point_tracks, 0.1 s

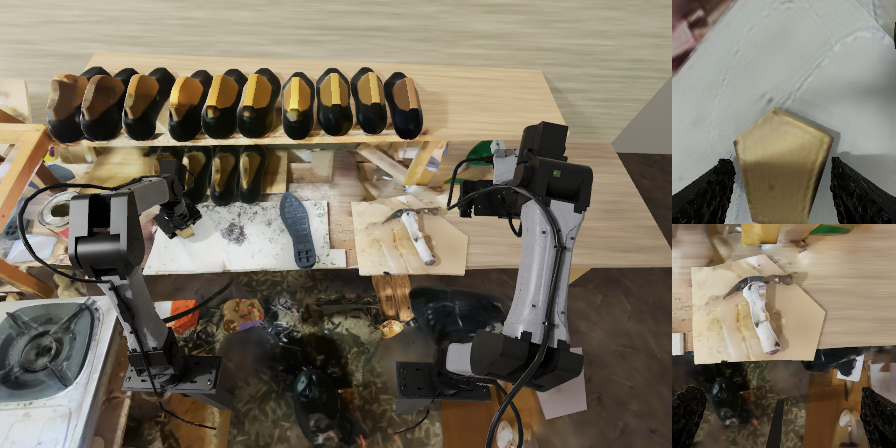R 299 -39 738, -2 7 100, 100 4 2, 94. L -440 11 1049, -22 38 90, 68 -60 42, 57. Camera 917, 2 -54 -84
0: (514.2, 196.3, 0.619)
1: (455.9, 203.7, 0.737)
2: (511.8, 206.2, 0.739)
10: (175.3, 210.3, 0.941)
11: (194.0, 219.7, 1.065)
12: (171.0, 235.9, 1.033)

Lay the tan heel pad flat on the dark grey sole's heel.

10: (176.8, 214.1, 0.951)
11: (189.5, 228.0, 1.066)
12: (179.3, 235.2, 1.051)
